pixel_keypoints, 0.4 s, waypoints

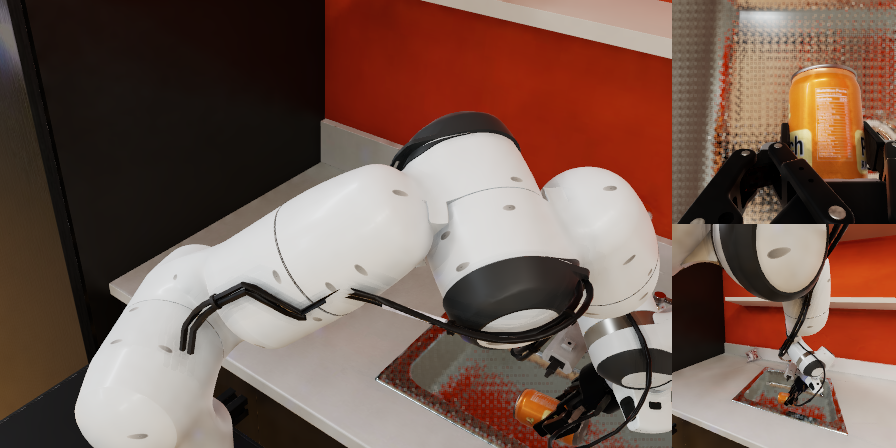R 329 299 1177, -42 53 74, 60 -44 66, 57. Camera 953, 1 -84 -54

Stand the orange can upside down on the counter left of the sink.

R706617482682712483691689462
